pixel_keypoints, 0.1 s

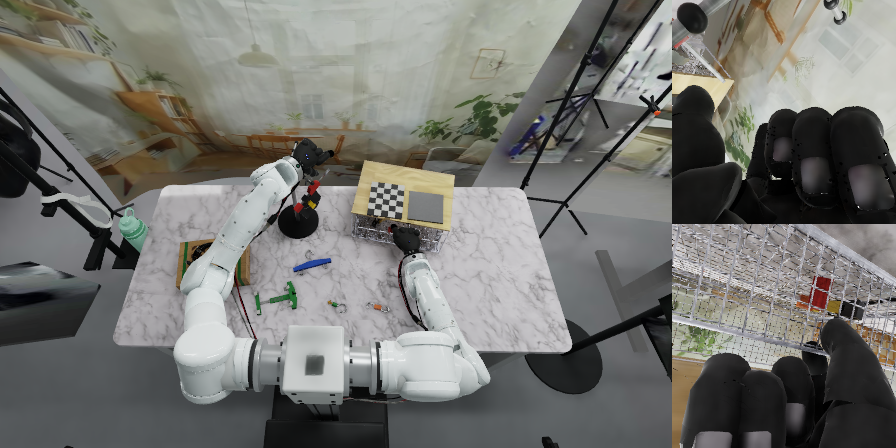R 221 40 1369, -51 -9 85, -19 98 -1, 6, tips 9 -134 188, 20 -140 179, 11 -119 113, 15 -111 103, 21 -115 96. L -64 -202 1185, 13 12 99, 46 -89 5, 51, tips -43 125 204, -32 179 204, -11 118 119, -7 115 105, 2 117 92. Camera 1289, -1 -52 -85

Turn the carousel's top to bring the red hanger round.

R580525497558516497558521497t500500500i500500500 L473394504485399504477423504
